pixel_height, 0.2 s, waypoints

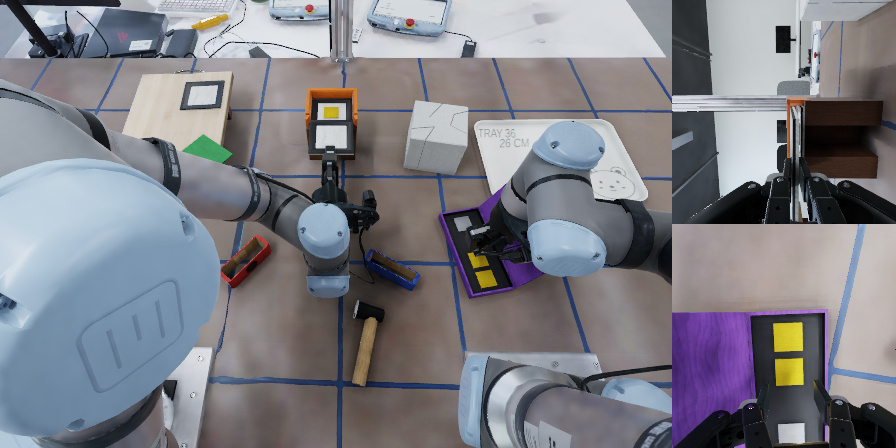R 305 657 312, 0 100 0, -98 0 -18, 44. L -19 594 515, 1 0 100, 0 100 0, 6. Camera 725, -1 87 49, 100 1 0

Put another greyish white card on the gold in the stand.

R488248068500500500499 L331149125500500500494
